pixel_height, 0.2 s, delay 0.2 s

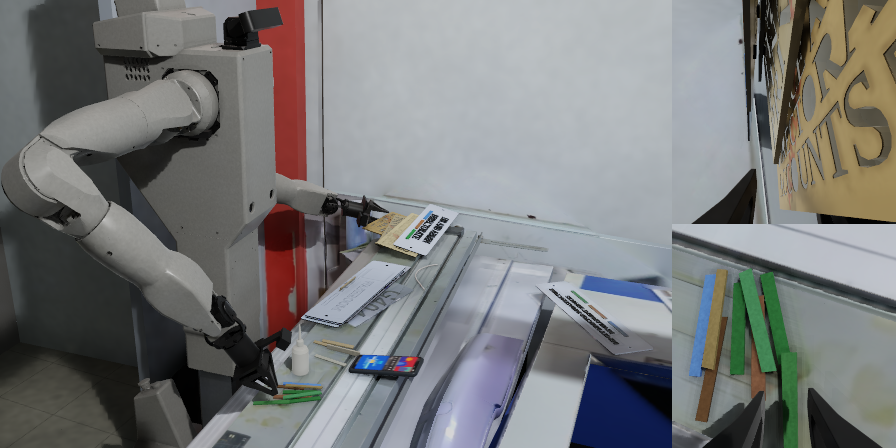R -136 854 1319, 54 84 6, 0 8 -100, 26. L 176 863 2446, 96 26 9, -26 97 -2, 34. Camera 896, 0 34 94, 100 0 0

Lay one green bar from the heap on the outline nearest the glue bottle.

R271389040500500501502 L385216033500500500499
